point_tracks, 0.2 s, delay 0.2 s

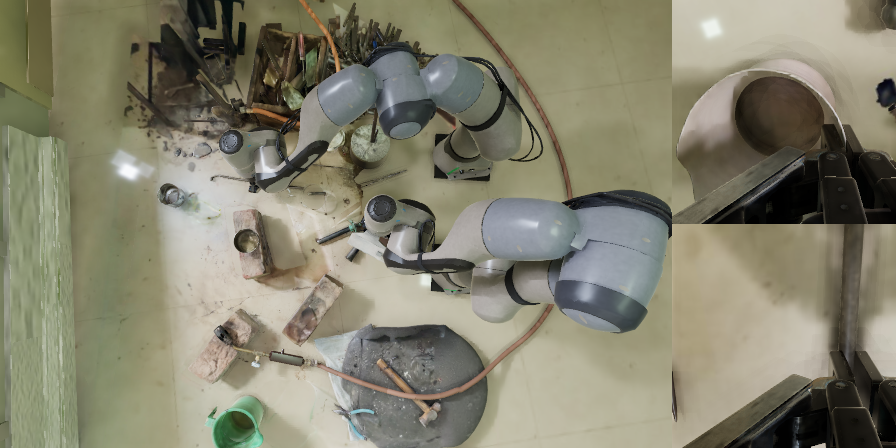R -278 -157 1152, 0 17 99, -14 97 -17, 9. L 149 26 1070, 11 19 98, -88 -45 19, 5. Camera 1141, 0 -12 -99
0: (253.0, 170.8, 1.034)
1: (262.2, 178.1, 1.154)
2: (260.7, 185.5, 1.149)
10: (379.9, 225.2, 0.953)
11: (375.7, 229.8, 1.073)
12: (382.2, 233.1, 1.068)

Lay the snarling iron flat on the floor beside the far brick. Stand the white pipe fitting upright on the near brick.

0: (249.7, 166.5, 0.995)
1: (259.3, 175.7, 1.115)
2: (258.2, 181.0, 1.111)
10: (380.3, 222.9, 0.917)
11: (376.6, 228.3, 1.036)
12: (382.0, 231.0, 1.032)
